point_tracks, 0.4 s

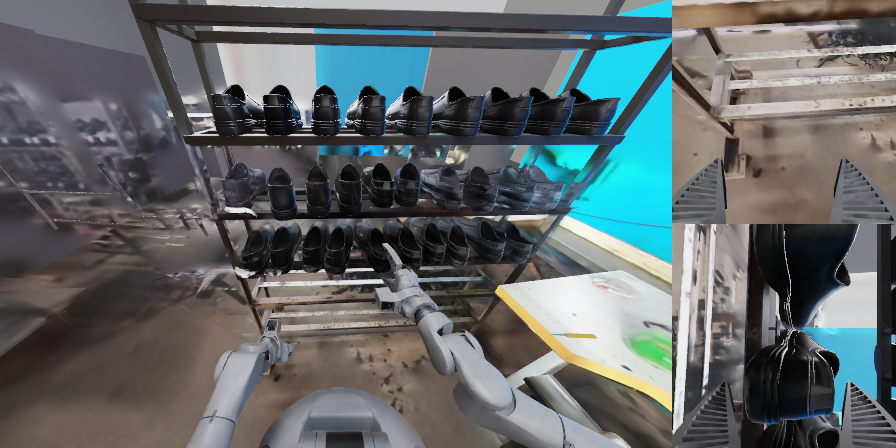R 173 134 693, -17 -36 92, -3 -93 -37, 119. L -215 491 786, -1 44 90, 100 2 0, 119. Base. Camera 559, 1 -84 -54
0: (400.4, 283.0, 0.583)
1: (383.3, 277.5, 0.719)
2: (385.6, 244.2, 0.667)
10: (275.0, 349.1, 0.678)
11: (300.2, 345.1, 0.786)
12: (266.0, 344.6, 0.786)
base: (0.000, 0.000, 0.000)

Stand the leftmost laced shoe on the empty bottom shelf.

0: (400.1, 283.2, 0.583)
1: (383.5, 270.8, 0.707)
2: (384.8, 252.1, 0.678)
